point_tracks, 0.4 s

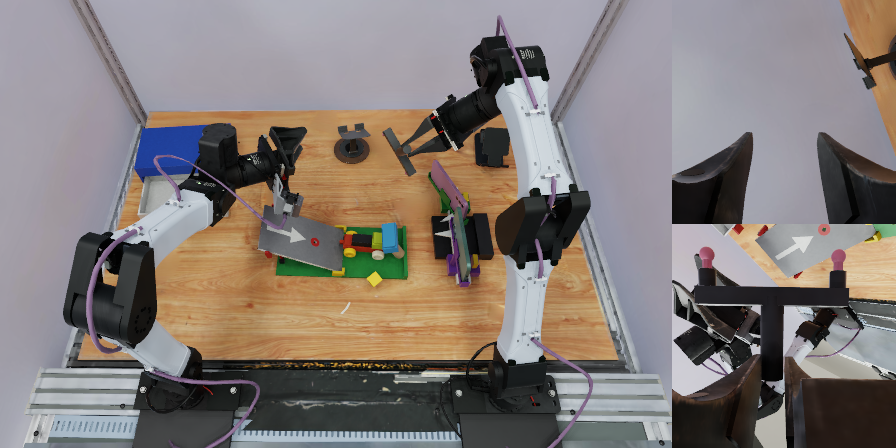R 137 -142 865, -68 33 66, 52 84 12, 16. L -71 -163 931, 87 -28 41, -23 52 82, 44. Camera 958, -2 -52 -85
0: (465.9, 116.2, 0.787)
1: (405.3, 138.9, 0.863)
2: (415.0, 155.6, 0.867)
10: (243.3, 155.4, 0.881)
11: (297.8, 152.7, 0.957)
12: (303.2, 131.6, 0.904)

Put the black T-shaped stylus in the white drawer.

0: (435.6, 104.8, 0.794)
1: (380.3, 127.1, 0.875)
2: (383.2, 137.1, 0.873)
10: (261.2, 163.1, 0.899)
11: (322.3, 157.4, 0.939)
12: (321.9, 144.1, 0.876)
